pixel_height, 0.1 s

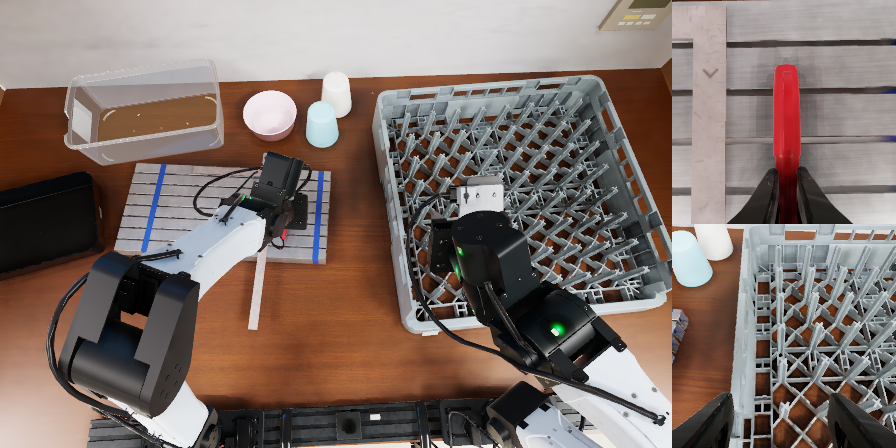R 173 555 229, -4 60 80, 100 -1 5, 47. L -100 743 328, 2 88 47, 100 0 -5, 10. Camera 795, 0 93 37, 100 0 0

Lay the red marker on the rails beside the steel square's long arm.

R451217240500500500501 L286208050499500500490
